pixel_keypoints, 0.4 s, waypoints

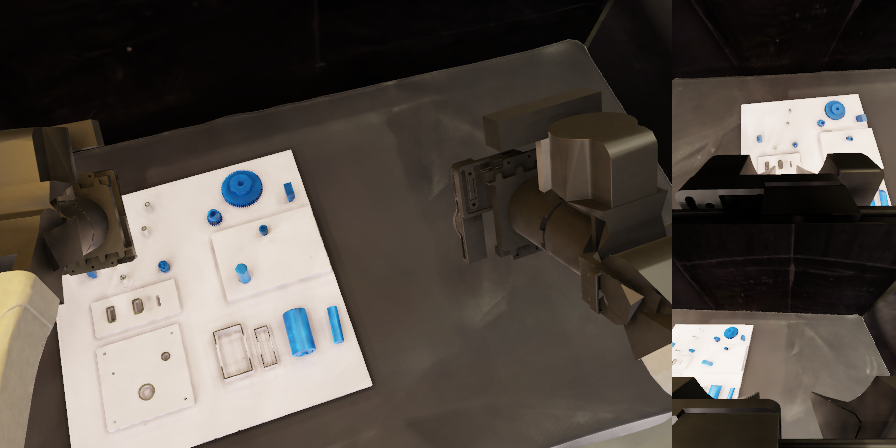R 167 -9 606, -24 -35 90, 95 -29 14, 74. L -265 33 671, -13 -12 98, 97 -21 11, 31. Camera 766, 0 -43 -90

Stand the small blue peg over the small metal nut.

L277542592327536578283548578
